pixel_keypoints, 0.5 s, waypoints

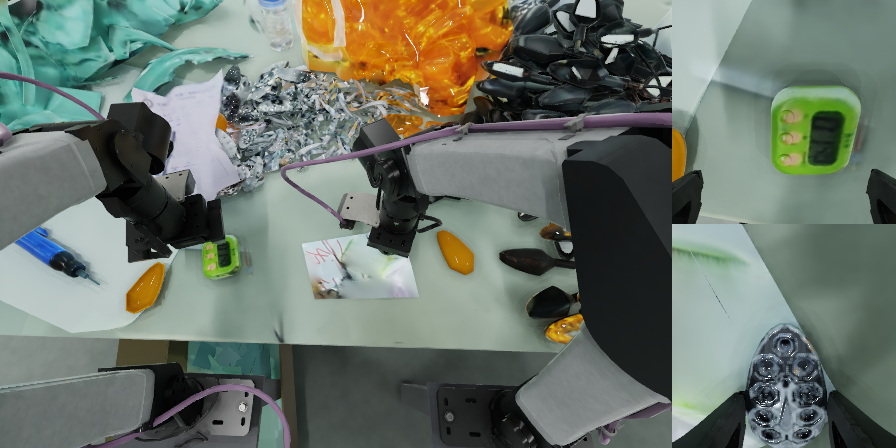R 97 28 589, 2 42 91, 32 -86 39, 41. L -231 32 529, 3 41 91, 97 -24 8, 85. Camera 567, -2 -41 -91

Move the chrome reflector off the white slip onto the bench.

R541406441528484457541450449 L320480500390519500328541500
